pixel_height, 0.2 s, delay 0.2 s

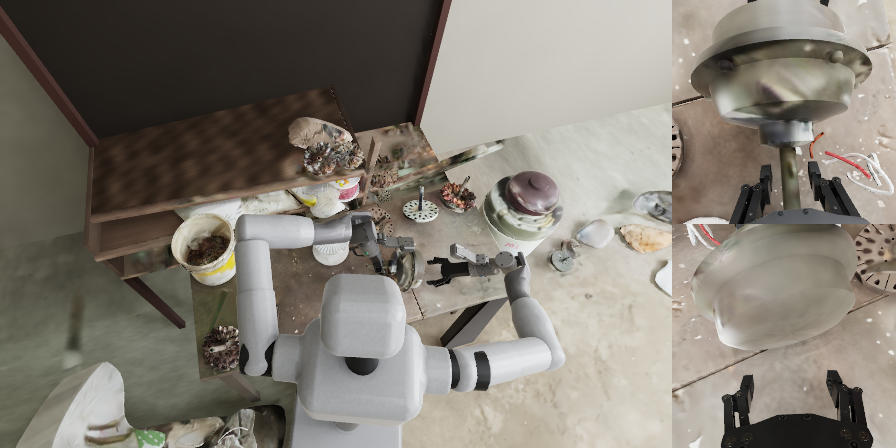R 342 1275 576, -84 52 12, 14 0 99, 71. L 162 1222 574, 33 94 2, 8 0 -100, 35. Camera 1324, 0 85 52, 100 -1 0

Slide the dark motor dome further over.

R430272049500500500501 L381267096501500501465
